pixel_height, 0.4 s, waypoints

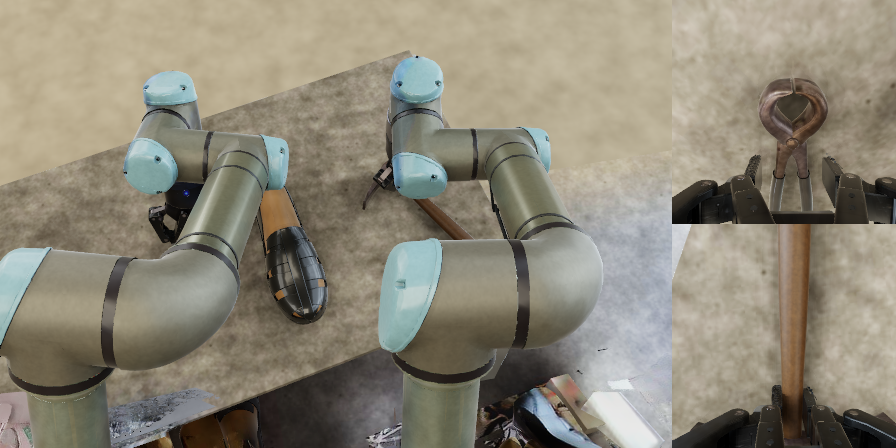R 117 1445 783, -1 100 0, -73 -1 -68, 18. L -226 1440 653, 6 91 -41, 99 1 17, 52. Camera 1461, 0 90 44, 100 0 0

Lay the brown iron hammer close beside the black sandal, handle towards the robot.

R392175059501521500482 L194234069500500500504
